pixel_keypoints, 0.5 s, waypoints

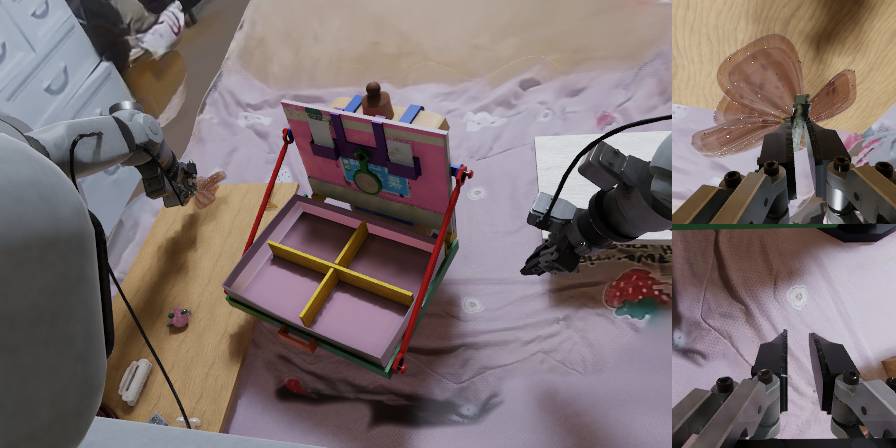R 289 65 774, -25 41 88, 51 -72 48, 17. L -328 -84 1187, 10 20 98, -96 27 4, 8. Camera 860, -22 -64 -74

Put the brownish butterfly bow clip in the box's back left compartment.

R744517500686580499695548501 L335421496353446496361442497
